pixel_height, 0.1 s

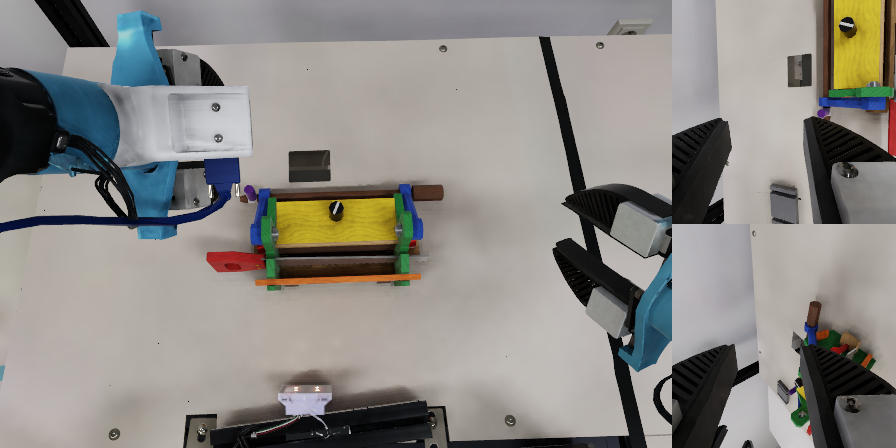R 223 408 145, -35 56 75, 7 81 -58, 45. L -111 386 230, 33 83 46, 3 48 -88, 50. Camera 619, 0 94 34, 100 0 0

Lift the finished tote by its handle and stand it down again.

done
